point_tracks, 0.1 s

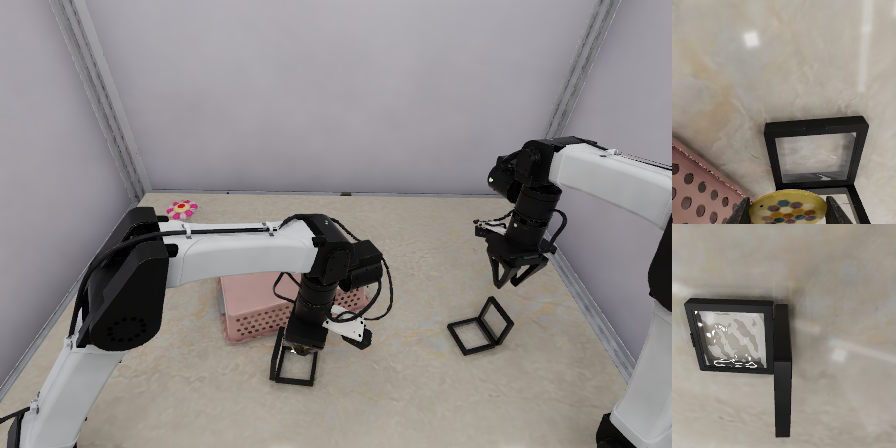R 319 106 690, -7 86 51, 96 -9 27, 34. L -56 212 672, -18 74 65, -17 63 -76, 42. Camera 650, 2 -77 -64
0: (528.0, 226.0, 0.629)
1: (494.7, 282.9, 0.683)
2: (518.7, 279.1, 0.698)
10: (314.8, 300.7, 0.594)
11: (301.0, 356.0, 0.648)
12: (309.2, 326.2, 0.695)

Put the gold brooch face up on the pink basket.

0: (528.1, 226.0, 0.629)
1: (494.6, 283.0, 0.683)
2: (518.8, 279.2, 0.698)
10: (312.3, 290.1, 0.558)
11: (294.6, 346.3, 0.615)
12: (304.3, 321.9, 0.654)
